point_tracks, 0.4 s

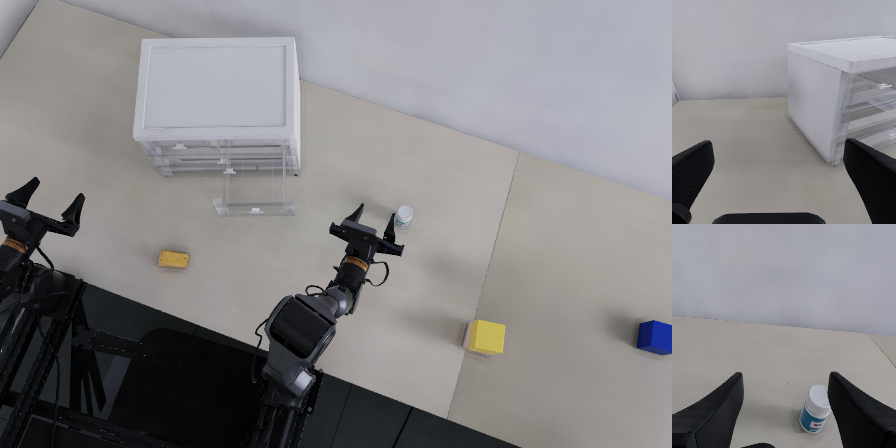R 90 -21 1240, 36 -77 53, 93 30 -19, 65. L -593 -68 1191, 32 -82 47, 94 33 -6, 98. Camera 1328, 1 -30 -95
0: (358.1, 258.1, 1.177)
1: (358.4, 208.8, 1.248)
2: (394.9, 220.4, 1.232)
10: (24.1, 239.3, 1.135)
11: (82.3, 201.2, 1.187)
12: (31.5, 182.9, 1.194)

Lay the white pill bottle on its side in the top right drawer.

0: (374.2, 263.5, 1.207)
1: (373.2, 216.4, 1.283)
2: (408.9, 229.3, 1.271)
